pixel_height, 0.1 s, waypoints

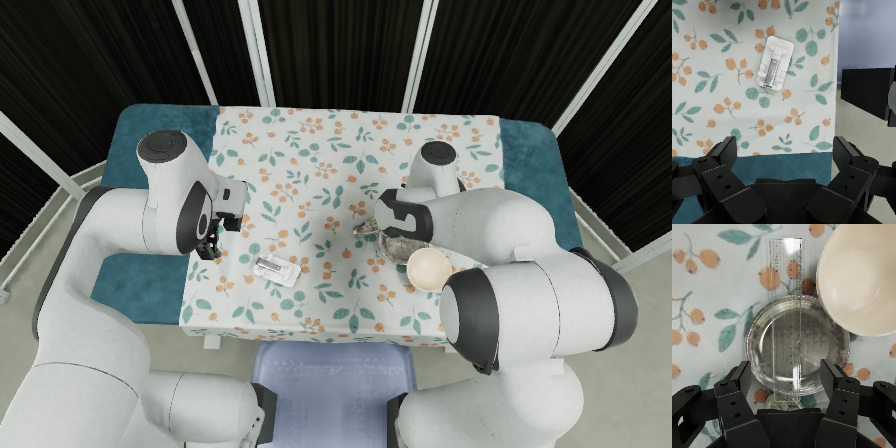R 205 1040 494, 0 100 1, -36 1 -93, 60. L -241 837 372, 1 100 2, -8 2 -100, 85. Camera 1144, 0 90 43, 100 0 0

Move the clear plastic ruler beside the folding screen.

R409233044499500500501
